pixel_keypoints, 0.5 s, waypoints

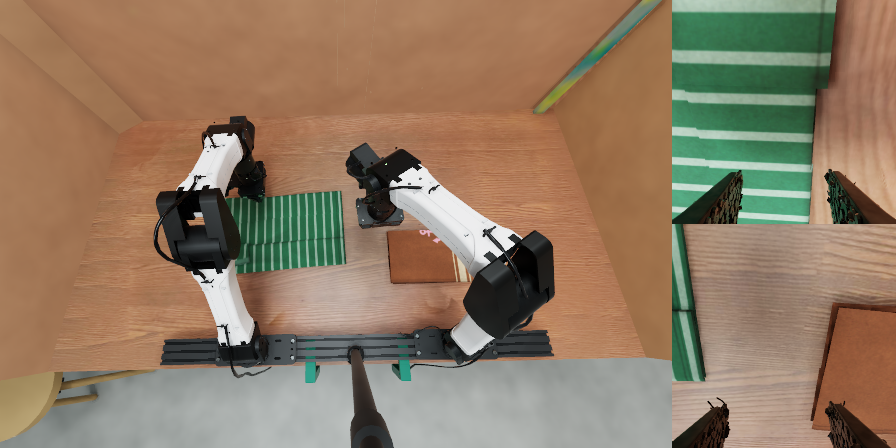R 103 -1 694, 2 35 94, 99 -11 2, 40. L -228 -92 801, 1 39 92, -9 -92 39, 42. Camera 782, -2 -34 -94

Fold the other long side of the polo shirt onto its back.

R546470500526501500552497500 L412417493426434497425466495
